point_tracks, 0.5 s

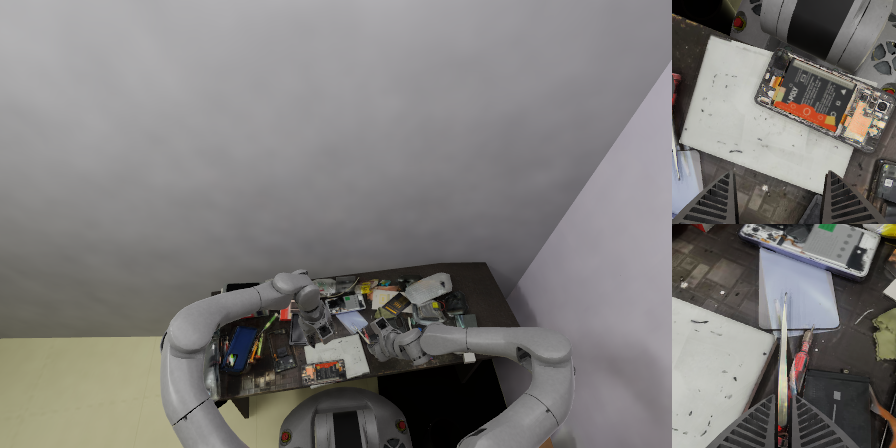R 133 448 1291, -27 31 91, 81 -43 39, 9. L -47 399 1218, 13 66 74, -85 46 -26, 68. Camera 1289, 0 -68 -74
0: (384.9, 345.3, 1.182)
1: (368.9, 347.4, 1.285)
2: (374.9, 343.0, 1.297)
10: (316.8, 322.8, 1.128)
11: (311.7, 345.2, 1.206)
12: (333.3, 331.4, 1.229)

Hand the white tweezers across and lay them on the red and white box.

0: (382.1, 333.8, 1.163)
1: (364.0, 338.9, 1.260)
2: (367.9, 334.3, 1.272)
10: (316.6, 313.3, 1.158)
11: (319.7, 338.7, 1.224)
12: (332.1, 323.0, 1.255)
